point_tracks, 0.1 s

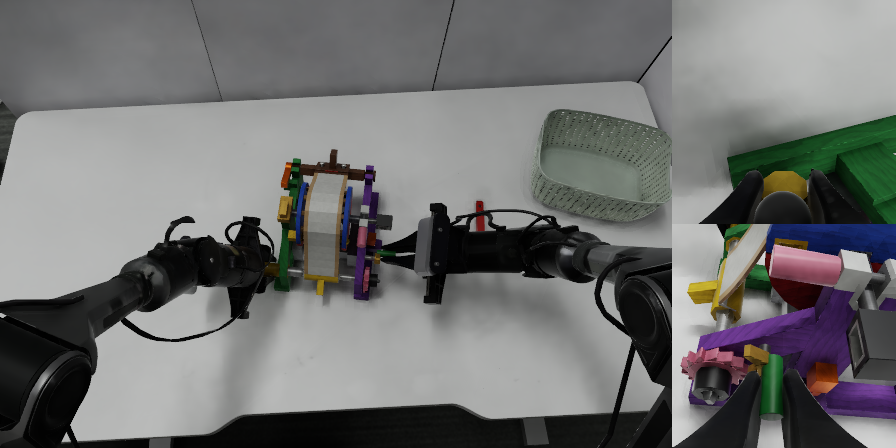R 83 45 835, -83 5 55, 10 -97 24, 9. L -109 69 868, 30 11 95, 11 -99 8, 20. Camera 861, -2 -43 -90
0: (469.3, 252.7, 0.769)
1: (390.8, 264.2, 0.832)
2: (392.3, 245.0, 0.839)
10: (228.2, 265.8, 0.754)
11: (267.1, 255.8, 0.869)
12: (264.1, 281.6, 0.866)

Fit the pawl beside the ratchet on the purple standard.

0: (465.1, 252.6, 0.770)
1: (387.2, 260.6, 0.834)
2: (388.4, 247.5, 0.839)
10: (228.2, 265.8, 0.754)
11: (266.4, 262.2, 0.869)
12: (264.8, 275.1, 0.867)
